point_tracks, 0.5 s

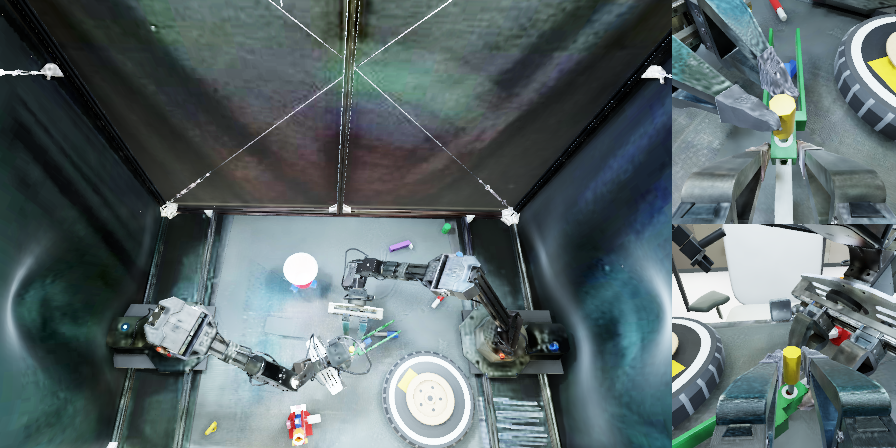R 43 333 1078, -11 92 -37, -99 -11 3, 14. L 34 366 1118, 68 -7 73, 49 79 -38, 19. Camera 1238, 2 -44 -90
0: (356.0, 302.8, 1.122)
1: (358.2, 347.5, 1.078)
2: (345.8, 346.1, 1.078)
10: (317.4, 368.6, 1.031)
11: (351.4, 360.5, 1.111)
12: (344.5, 347.8, 1.125)

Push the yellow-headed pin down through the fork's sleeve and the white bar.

0: (356.3, 304.3, 1.139)
1: (357.4, 348.3, 1.094)
2: (346.9, 347.1, 1.095)
10: (317.2, 368.7, 1.031)
11: (349.6, 357.5, 1.114)
12: (346.0, 351.0, 1.122)
